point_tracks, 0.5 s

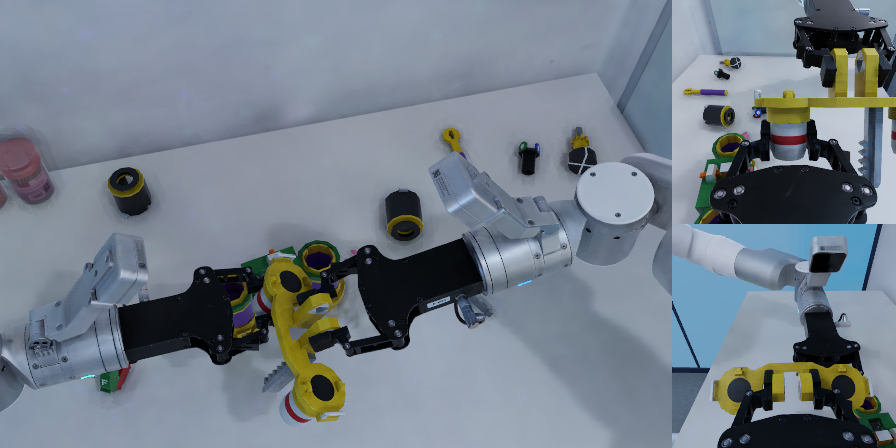R -11 79 584, -94 33 -1, -29 -81 52, 33. L -62 72 645, 95 -20 23, 29 80 -53, 30. Camera 744, 0 -54 -84
0: (456.4, 270.9, 0.585)
1: (331.7, 345.4, 0.570)
2: (314.6, 290.7, 0.598)
10: (139.5, 330.5, 0.617)
11: (276.8, 324.1, 0.632)
12: (263.8, 278.4, 0.658)

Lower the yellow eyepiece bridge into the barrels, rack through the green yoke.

0: (456.1, 271.1, 0.586)
1: (326.2, 328.0, 0.580)
2: (319.7, 307.4, 0.590)
10: (139.3, 329.7, 0.617)
11: (278.6, 331.6, 0.627)
12: (262.3, 271.7, 0.661)
